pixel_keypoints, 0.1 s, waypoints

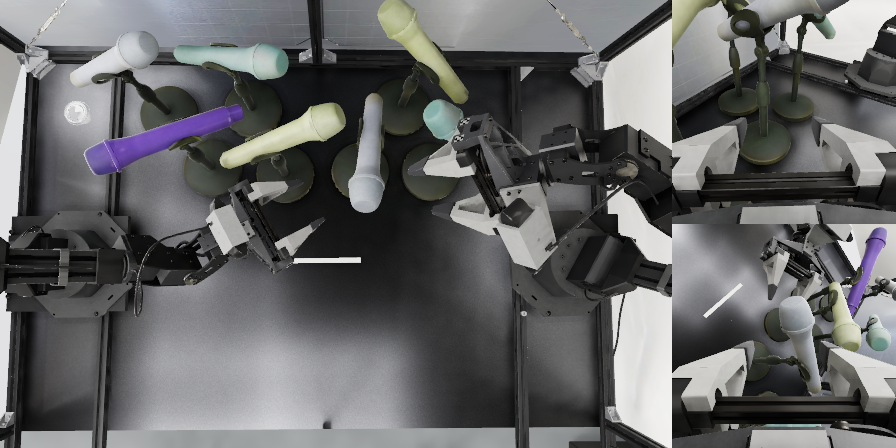R 119 -42 585, -76 12 63, -53 -67 -51, 65. L -47 -35 750, 85 -47 23, 50 86 -11, 65. Camera 927, 1 -8 -100

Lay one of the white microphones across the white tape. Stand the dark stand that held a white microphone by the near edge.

R672367495601434512565376508 L429509533503485529476423528
